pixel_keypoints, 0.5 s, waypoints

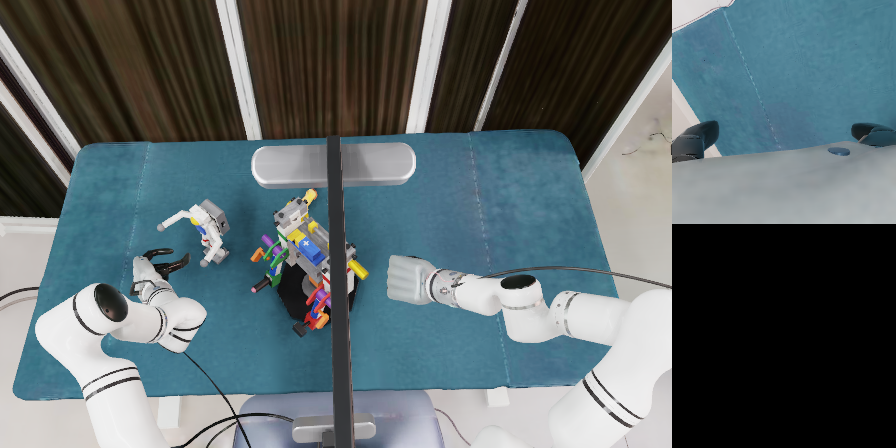R 175 130 1067, 43 37 82, -87 -6 48, 103, tips -15 70 143, -23 159 147, -24 69 86, -40 74 74, -55 78 62. L -351 67 1214, 49 -43 76, -87 -16 47, 44, tips -11 90 127, 3 129 151, 10 72 83, 28 75 80, 45 79 71. Camera 1238, -1 -49 -87

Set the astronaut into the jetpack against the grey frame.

R595546507647579502586557511i500500500 L311584545342533534364552535i500500500
